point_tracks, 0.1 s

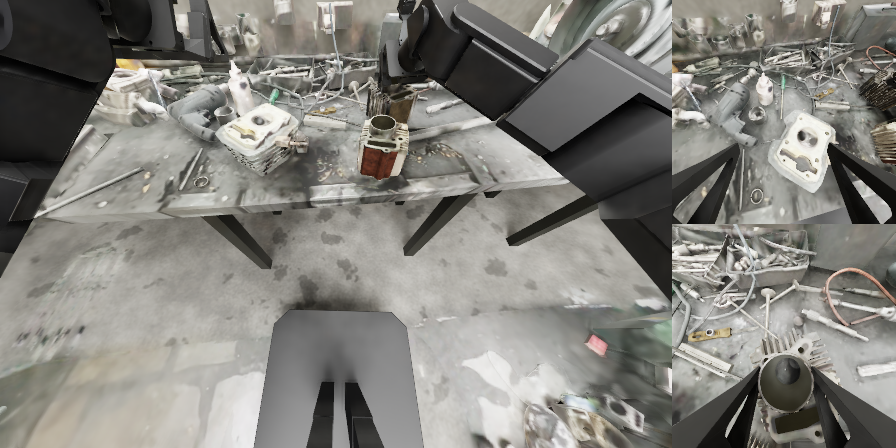R 139 -359 473, -16 -17 97, 97 -19 13, 56. L -227 -271 296, 9 -33 94, 99 10 -6, 99. Base. Camera 333, 1 -50 -87
0: (419.5, 45.8, 0.357)
1: (377.0, 82.9, 0.468)
2: (405.3, 80.0, 0.478)
10: (92.3, -13.3, 0.183)
11: (228.1, 53.7, 0.293)
12: (156.4, 50.5, 0.300)
base: (0.000, 0.000, 0.000)

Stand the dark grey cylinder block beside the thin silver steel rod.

0: (418.1, 47.5, 0.359)
1: (383.5, 84.5, 0.474)
2: (396.6, 83.0, 0.479)
10: (92.2, -13.4, 0.183)
11: (228.0, 53.7, 0.293)
12: (156.5, 50.7, 0.300)
